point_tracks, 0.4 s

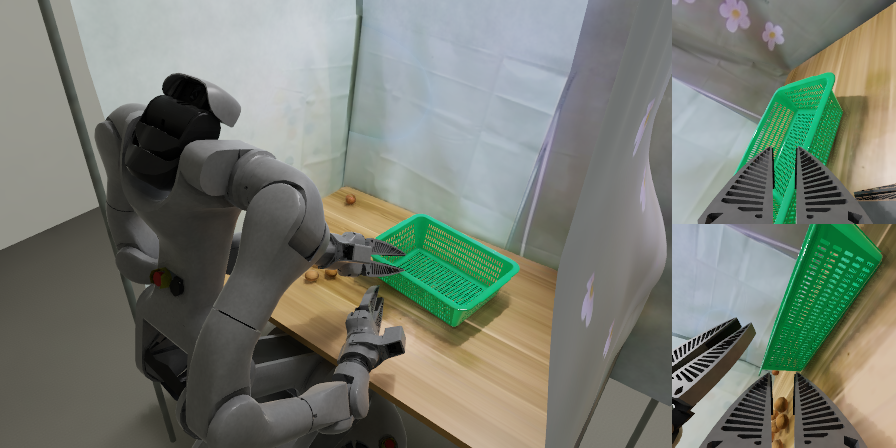R 100 177 1292, 24 -49 84, 31 86 41, 29. L 151 91 1272, 84 15 52, -12 99 -10, 28. Camera 951, 0 -83 -56
0: (367.3, 327.6, 1.192)
1: (373.9, 287.7, 1.282)
2: (379.5, 303.7, 1.302)
10: (357.7, 255.5, 1.209)
11: (397.1, 271.6, 1.269)
12: (399.3, 251.7, 1.274)

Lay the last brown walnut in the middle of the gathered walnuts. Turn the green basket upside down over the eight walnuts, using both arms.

0: (361.3, 319.9, 1.222)
1: (373.6, 279.2, 1.302)
2: (376.0, 294.8, 1.328)
10: (376.2, 269.3, 1.177)
11: (413.1, 288.3, 1.241)
12: (419.3, 268.2, 1.238)
